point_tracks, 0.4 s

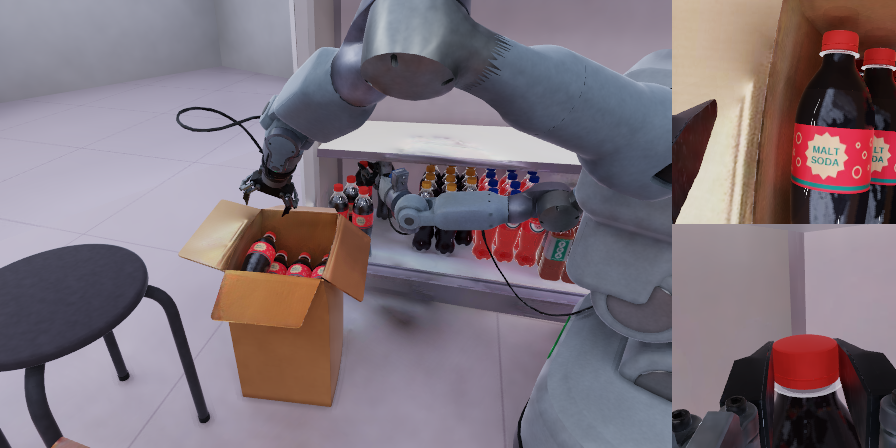R 91 -199 1347, -41 -56 72, 91 -24 33, 28. L -164 -35 944, -30 47 83, 94 32 16, 83. Camera 769, 0 -86 -51
0: (381.1, 181.3, 1.260)
1: (356.9, 165.2, 1.339)
2: (369.9, 162.5, 1.355)
10: (274.1, 179.8, 0.844)
11: (286.3, 216.1, 0.952)
12: (243.6, 201.8, 0.936)

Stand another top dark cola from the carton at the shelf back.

0: (373.1, 173.0, 1.308)
1: (351.7, 158.3, 1.389)
2: (356.8, 157.2, 1.397)
10: (274.1, 179.6, 0.845)
11: (286.1, 216.0, 0.952)
12: (243.7, 201.8, 0.936)
